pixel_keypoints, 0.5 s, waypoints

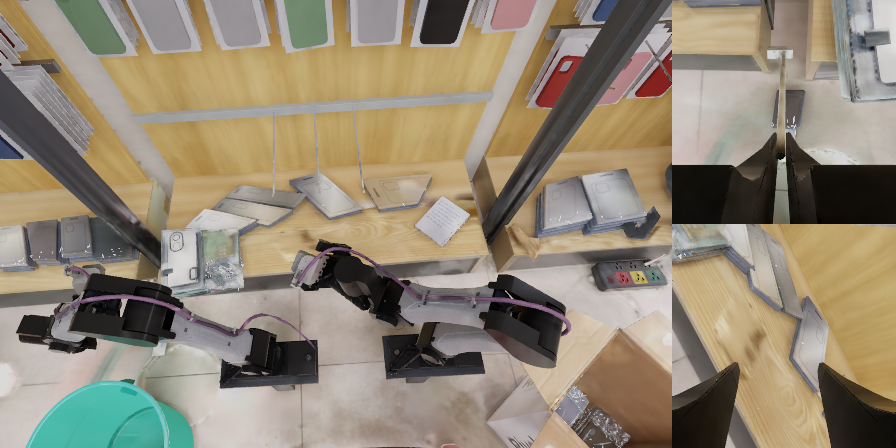R -45 69 942, -70 -42 58, 40 -90 -18, 59. L -551 197 1016, -9 -39 92, 99 -9 6, 5. Camera 1282, -2 -48 -88

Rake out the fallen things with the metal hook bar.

R518583500473569501488520499 L278641586301603579295605580
